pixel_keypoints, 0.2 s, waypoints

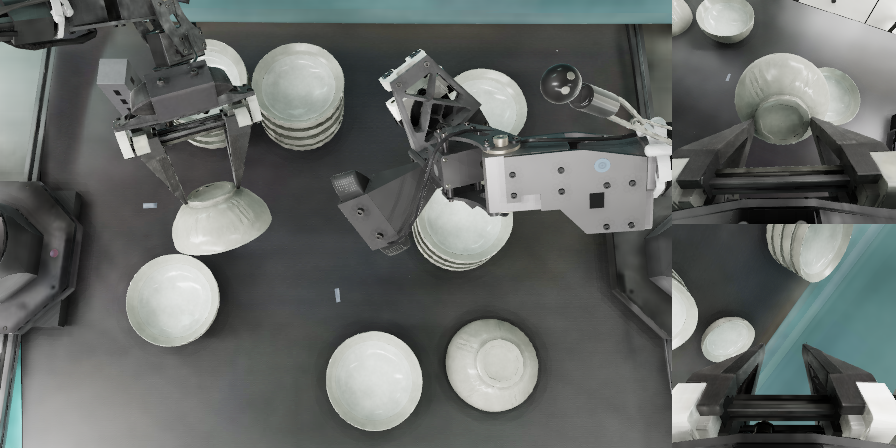R 88 -119 629, -17 -39 90, -57 -71 -42, 37. L -144 -42 681, 20 88 43, -93 31 -20, 56. Camera 799, -1 -26 -96

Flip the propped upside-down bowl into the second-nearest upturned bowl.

R653422428580385425565306396 L366247501406409447434387436
